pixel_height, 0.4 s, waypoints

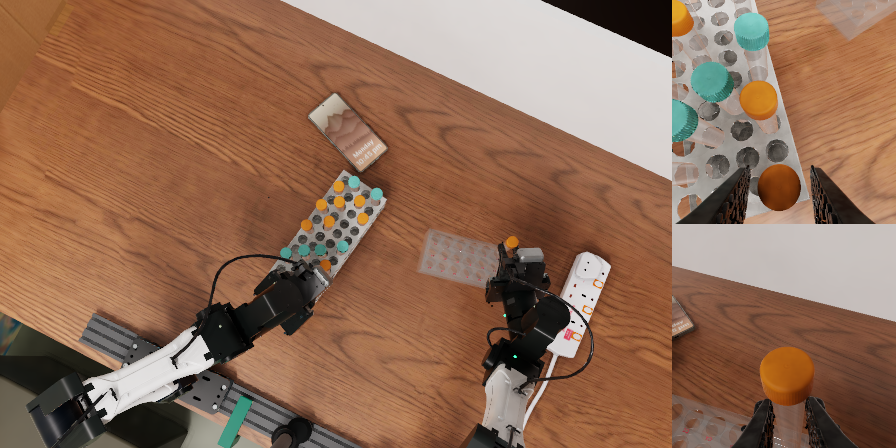R 306 1319 196, -7 35 94, 100 1 6, 15. L -48 1336 131, 53 74 41, 64 -3 -77, 32. Camera 1470, 0 98 18, 100 0 0

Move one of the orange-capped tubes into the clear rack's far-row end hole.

R507249139499498500495 L311286131499500500499
